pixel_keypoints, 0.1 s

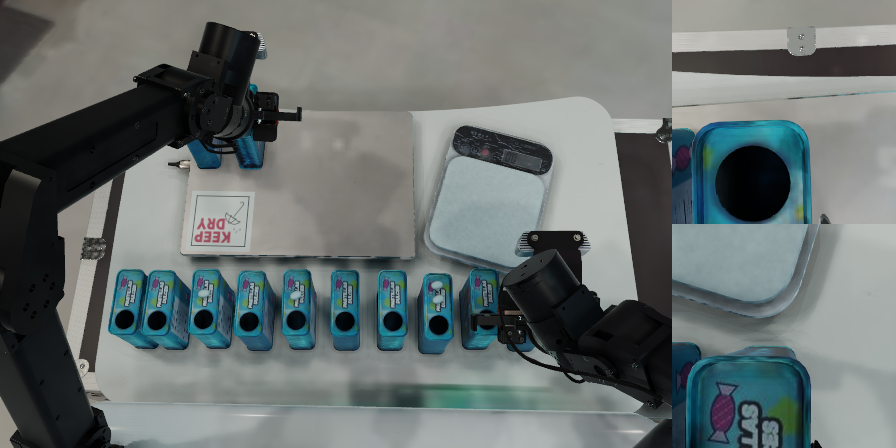R 240 102 798, 5 -7 100, 100 1 -5, 38. L -124 -142 880, 6 -12 99, 100 5 -6, 39. Camera 872, -4 -36 -93

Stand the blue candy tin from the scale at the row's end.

R725660502667627502724627502 L388336500424343500393341499
